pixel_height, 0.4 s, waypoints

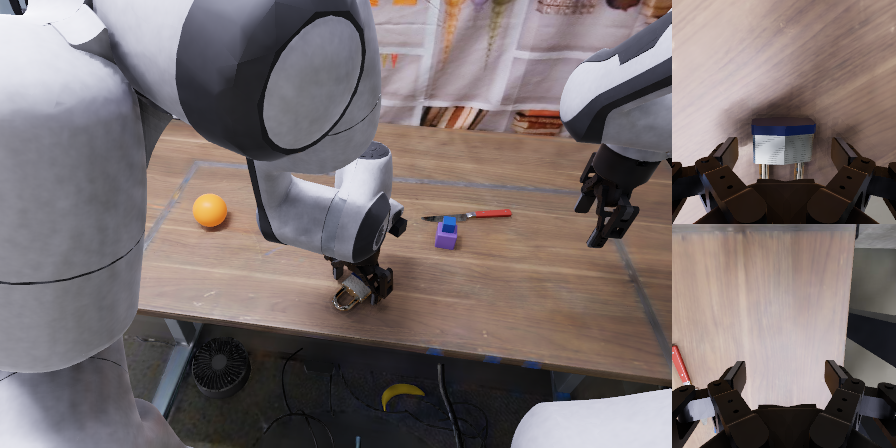R 409 492 495, 0 100 0, -14 0 -99, 72. L 39 684 513, -1 100 0, 76 1 -65, 85. Camera 703, 0 70 71, 100 0 0

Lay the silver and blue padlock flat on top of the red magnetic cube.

R589224212500500500499 L356287019500500499460
